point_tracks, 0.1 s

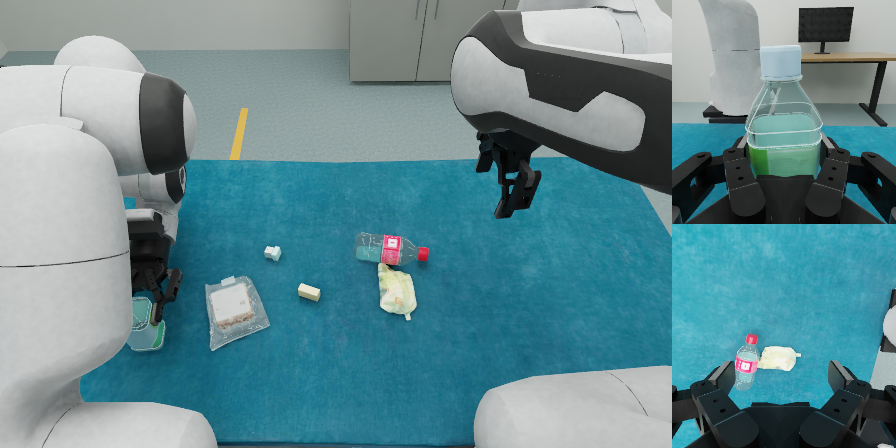R 231 -50 630, 2 62 79, 10 78 -61, 85. L -357 168 767, 4 87 -49, -100 5 0, 55. Camera 772, -1 -63 -77
0: (518.4, 125.0, 0.535)
1: (481.4, 165.1, 0.662)
2: (504.3, 217.4, 0.598)
10: (148.4, 257.0, 0.825)
11: (116.2, 318.8, 0.767)
12: (158.0, 316.7, 0.767)

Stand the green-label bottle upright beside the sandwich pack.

10: (148.3, 255.4, 0.825)
11: (126.8, 316.7, 0.767)
12: (146.8, 315.9, 0.768)
